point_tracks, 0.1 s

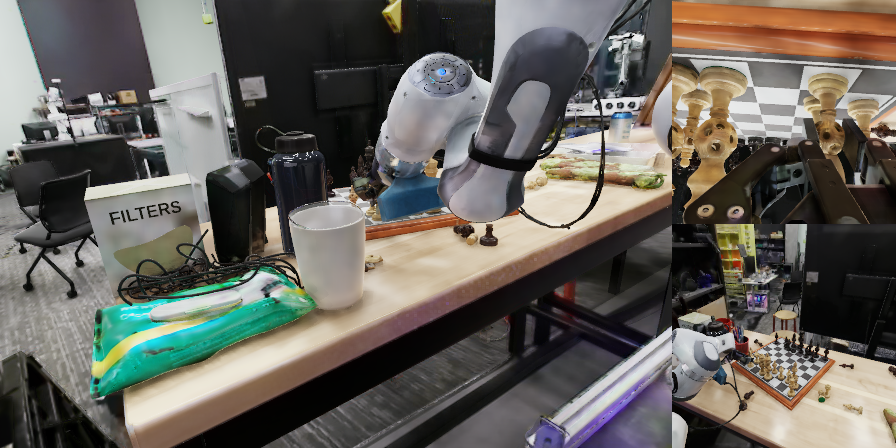R 86 -50 748, -10 37 92, -96 21 -18, 25. Camera 266, -8 -94 -32
0: (393.6, 168.0, 0.638)
1: (389.8, 196.5, 0.752)
2: (368.7, 200.9, 0.744)

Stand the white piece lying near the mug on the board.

0: (393.5, 168.0, 0.638)
1: (384.0, 197.5, 0.751)
2: (374.6, 199.5, 0.747)
